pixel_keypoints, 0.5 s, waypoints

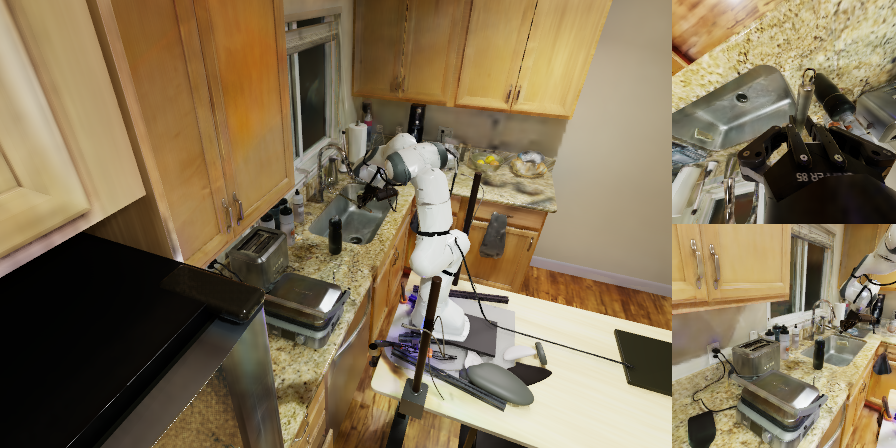R 131 -93 1923, -35 64 68, -73 27 -63, 20. Camera 1226, 0 -84 -55

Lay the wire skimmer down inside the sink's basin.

R529474603523499590520499599
